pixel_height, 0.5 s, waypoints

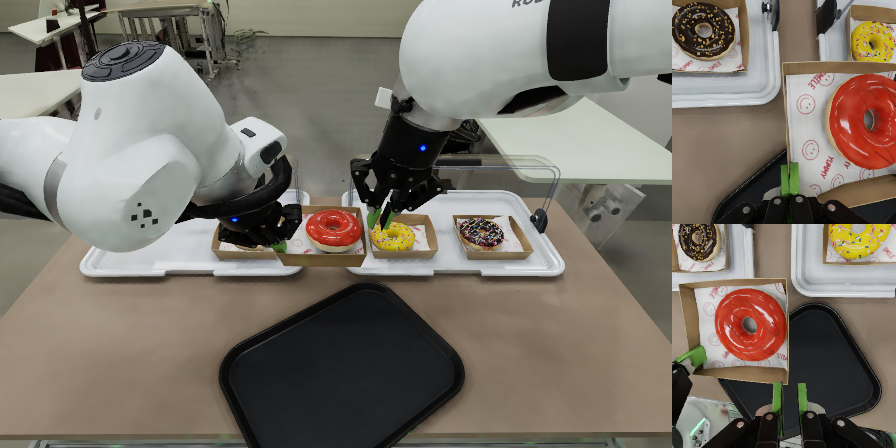R 66 337 442, -24 97 7, 97 23 4, 16. L -87 397 445, 26 90 35, 96 -28 1, 2. Camera 566, 0 62 78, 100 -1 0

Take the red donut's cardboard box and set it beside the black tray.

R367248168499501503500 L281244172501499500498
